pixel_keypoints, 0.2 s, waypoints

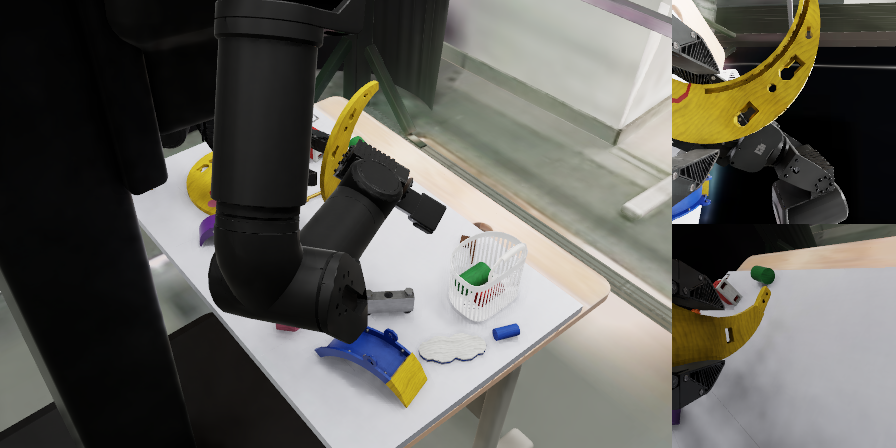R 16 -44 1209, -15 8 99, -48 86 -14, 54. L -8 -94 1157, 82 39 -41, -57 53 -63, 79. Camera 898, 0 -73 -68

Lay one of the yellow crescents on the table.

R522449500514450497505475502 L437380502476439500512395503
